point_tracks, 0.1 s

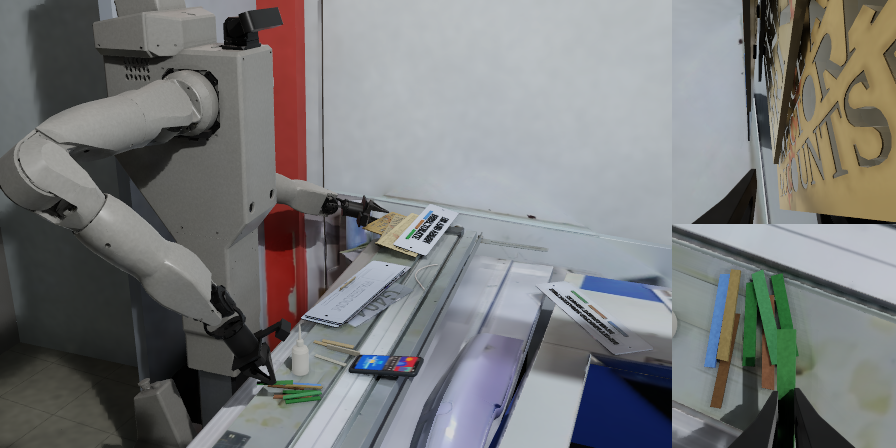R -140 333 1532, 52 78 34, 2 38 -92, 10. L 176 -28 2594, 96 21 18, -26 91 31, 34. Camera 896, 0 -94 -34
0: (238.7, 338.2, 1.492)
1: (271.0, 374.9, 1.546)
2: (270.1, 383.0, 1.518)
10: (352.9, 209.3, 2.572)
11: (382.4, 223.2, 2.602)
12: (386.6, 209.5, 2.585)

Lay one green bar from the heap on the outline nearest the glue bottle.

0: (250.7, 327.6, 1.499)
1: (282.4, 364.7, 1.552)
2: (282.4, 370.0, 1.533)
10: (352.9, 209.3, 2.572)
11: (382.5, 223.1, 2.602)
12: (386.6, 209.6, 2.585)
